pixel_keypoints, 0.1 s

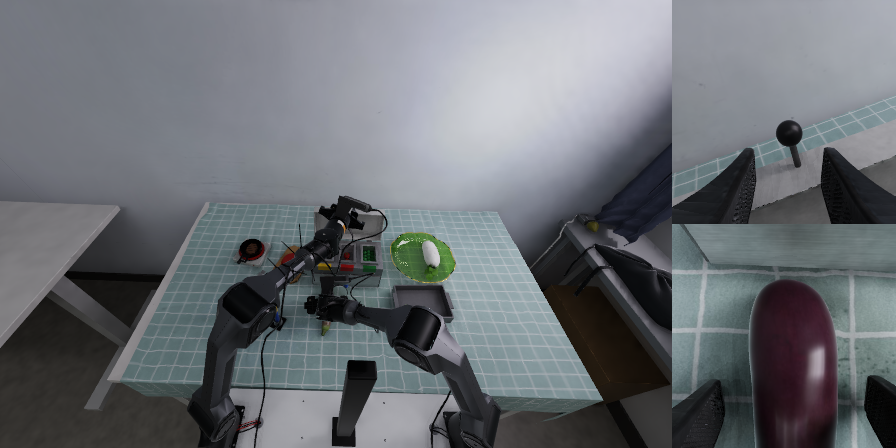R -28 271 915, -3 25 97, 100 -1 3, 79. L 36 -52 886, 26 -45 85, 93 37 -8, 36. Camera 865, 2 -70 -71

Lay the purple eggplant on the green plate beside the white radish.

R492621504476619503507618504 L502500499520481499502471500
